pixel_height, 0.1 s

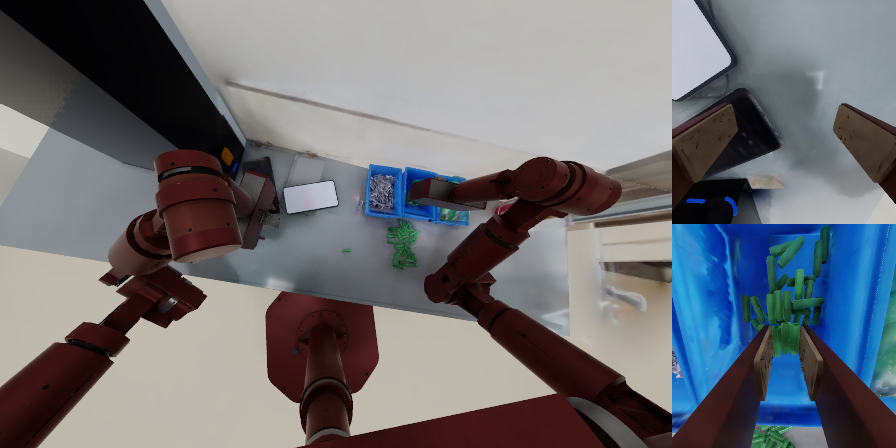R 290 495 161, -2 98 19, 99 5 -15, 18. L -138 485 91, 0 100 0, -28 0 -96, 74. Base. Head -8 80. Camera 531, 9 98 18, 100 -9 0

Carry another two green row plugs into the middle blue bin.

R421201036500500500496 B500500500
